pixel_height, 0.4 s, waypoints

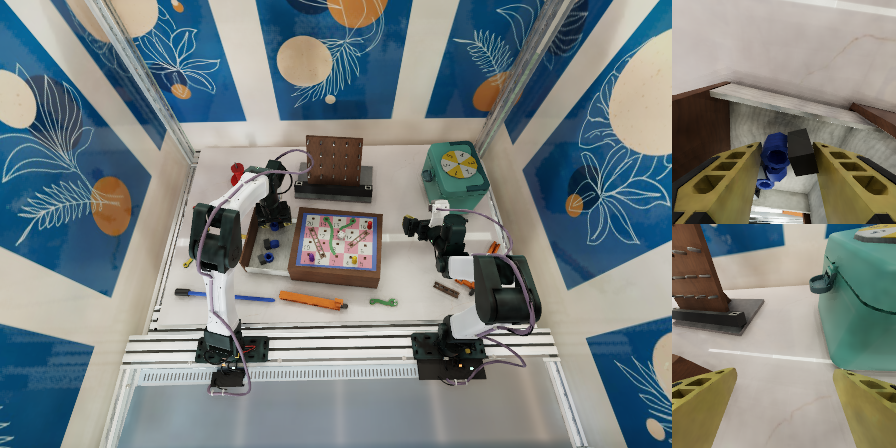R 270 883 532, -21 42 88, 98 13 17, 93. L -204 919 528, 0 100 -1, 99 0 14, 49. Camera 973, -1 87 50, 100 1 0

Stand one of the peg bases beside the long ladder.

R422217090500500500500 L258231191508453479458
